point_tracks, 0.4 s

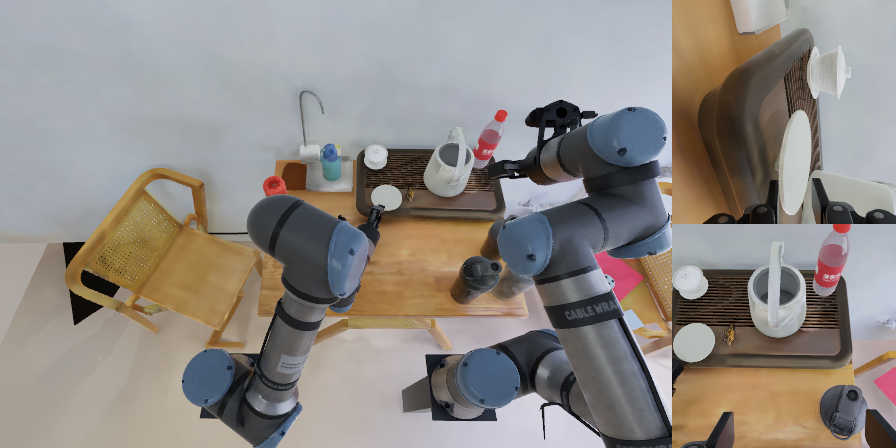R 382 -104 753, 3 3 100, 100 0 -3, 88. L 137 -39 1095, 39 -58 71, 11 -74 -67, 26. Camera 1039, -3 -49 -87
0: (545.9, 164.7, 0.633)
1: (488.6, 175.8, 0.754)
2: (539.5, 175.8, 0.751)
10: (367.4, 234.8, 1.010)
11: (381.4, 205.8, 1.080)
12: (378.5, 217.0, 1.111)

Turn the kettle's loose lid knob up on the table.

10: (371.0, 228.8, 1.033)
11: (383.5, 204.0, 1.112)
12: (382.3, 208.9, 1.126)
